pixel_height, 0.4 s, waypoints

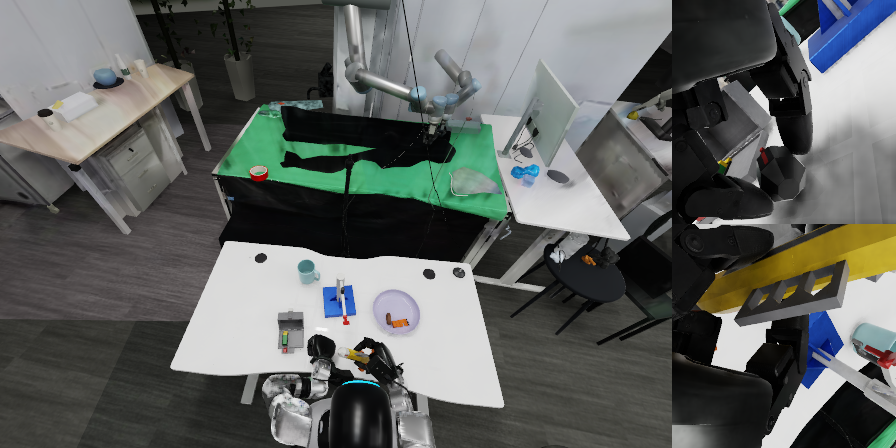R 93 1015 301, -91 41 6, 0 -15 99, 27, tips -9 67 131, -8 104 129, -48 45 62. L -43 1146 348, -48 87 14, -45 -10 -89, 33, tips 5 -67 132, 5 -106 131, -40 -46 63. Camera 1163, 2 75 66, 100 -2 0

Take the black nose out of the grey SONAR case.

R357356149500500500473i500500500 L319352018504502498513t500501500
